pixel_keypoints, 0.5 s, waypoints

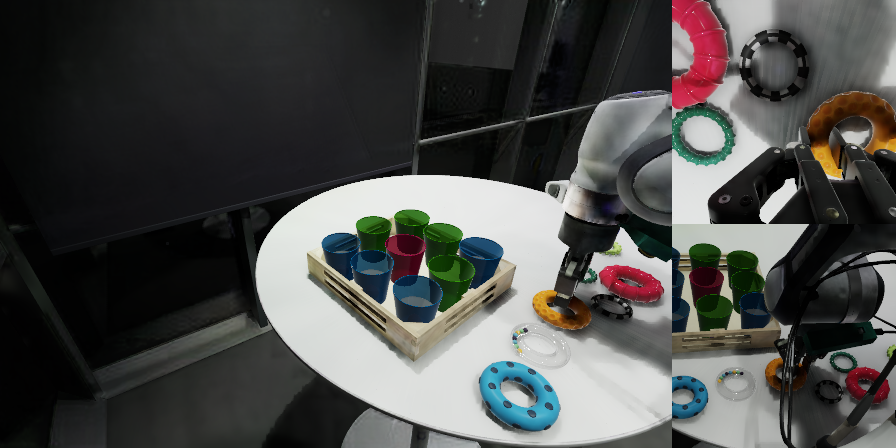R 417 132 612, 4 89 45, -69 35 -64, 25. Camera 448, -4 -87 -49

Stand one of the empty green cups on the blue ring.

R753523490736596503728623481
